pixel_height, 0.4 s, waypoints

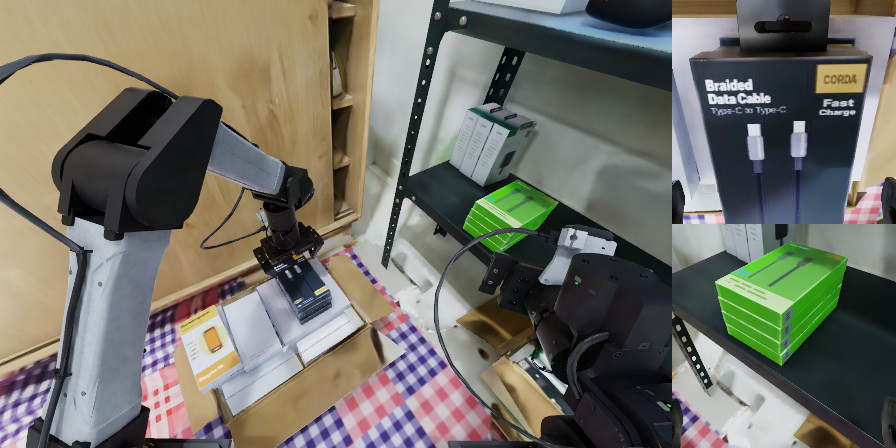R 302 353 249, 33 36 87, 93 0 -36, 98. L -105 534 385, 3 100 -1, 83 -2 55, 97. Camera 863, 0 72 70, 100 0 0

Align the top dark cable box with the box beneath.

R528267508499498500501 L295267317500501504501
